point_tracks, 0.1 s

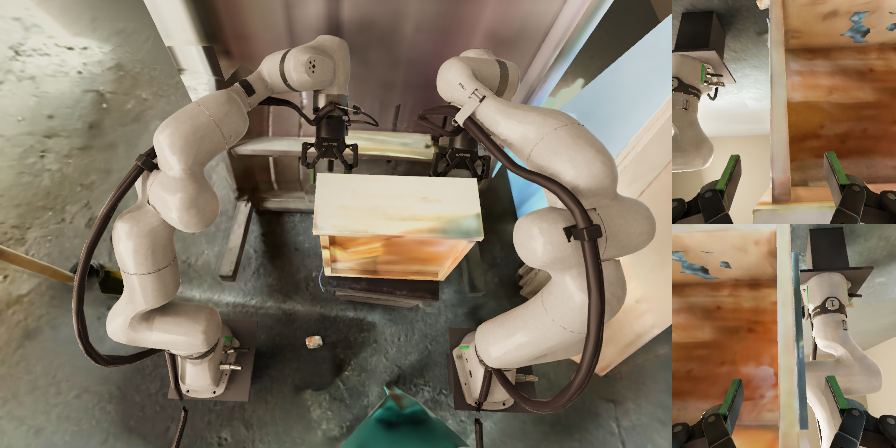R 318 -81 1008, -6 97 25, 100 6 -2, 80. L -17 -107 997, -3 97 26, 100 4 -4, 80. Camera 1490, -1 -42 -91
0: (463.1, 146.9, 0.978)
1: (437.7, 192.1, 1.009)
2: (475.9, 194.4, 1.007)
10: (330.5, 135.8, 0.966)
11: (348.6, 183.7, 0.995)
12: (310.1, 182.4, 0.999)

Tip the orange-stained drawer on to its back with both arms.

0: (464.8, 144.0, 0.967)
1: (439.4, 189.5, 1.008)
2: (477.6, 190.9, 1.005)
10: (329.8, 132.5, 0.957)
11: (348.0, 180.4, 0.995)
12: (309.6, 179.0, 0.998)
